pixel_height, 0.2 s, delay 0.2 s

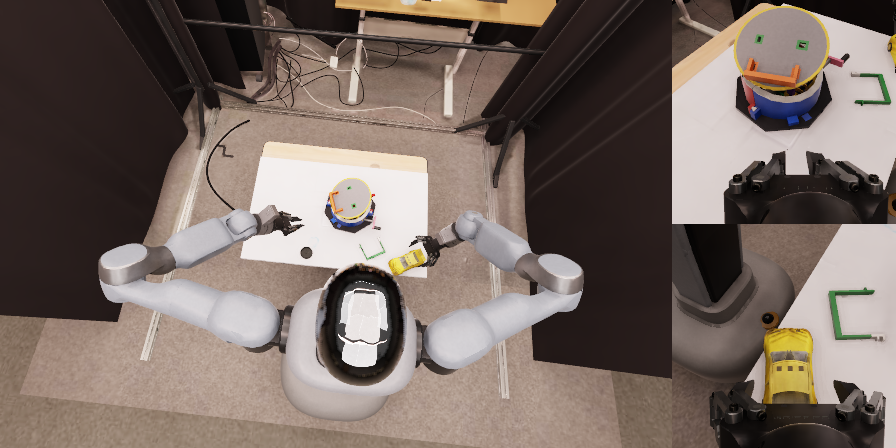R 336 1330 300, -47 86 -18, -37 -1 93, 86. L -119 1239 414, 57 77 28, 44 0 -90, 23. Camera 1400, 1 95 31, 100 -1 0

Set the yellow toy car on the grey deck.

R413258060500499499501 L302223161500500500501
